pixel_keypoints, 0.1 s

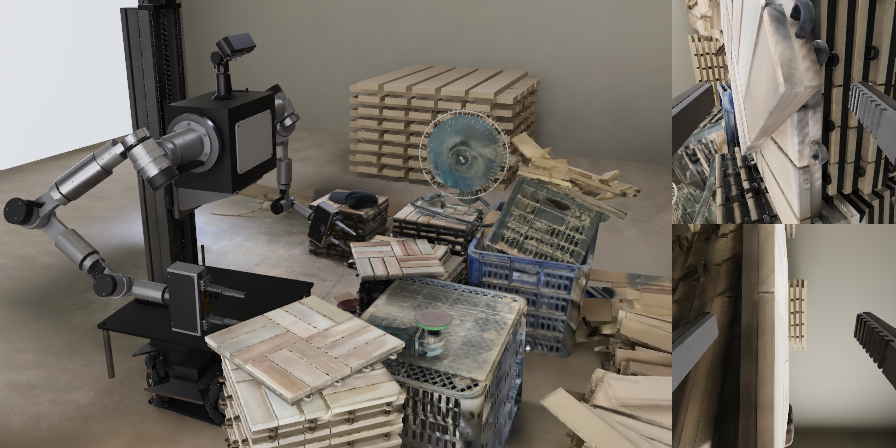R -215 192 1529, 94 14 -30, 2 -93 -38, 70. L 52 66 2592, 78 50 -39, -27 82 51, 67. Camera 918, 0 -94 -34

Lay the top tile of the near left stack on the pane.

R359613500406651499405603501 L490502500511538499517514501
